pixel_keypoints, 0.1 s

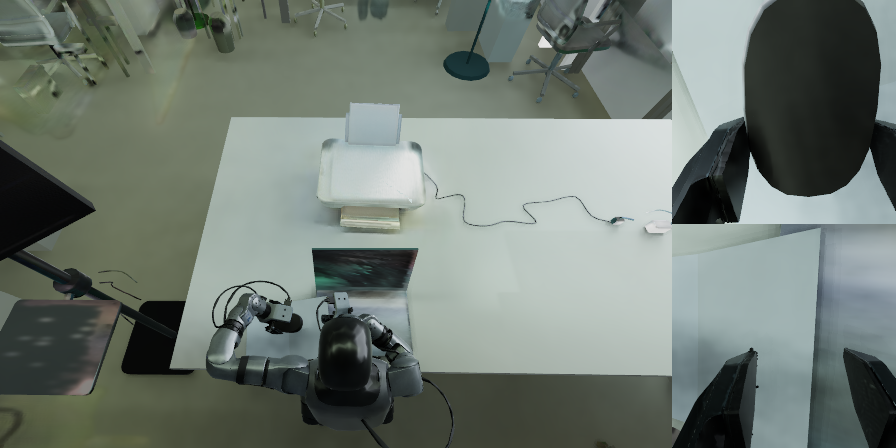R -19 318 1121, -39 12 91, 92 6 39, 48. L -176 328 1105, 46 53 72, -18 84 -51, 64. Camera 1204, -1 -51 -86

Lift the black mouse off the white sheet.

R507648511485641512501640508 L426628500446656510449637491
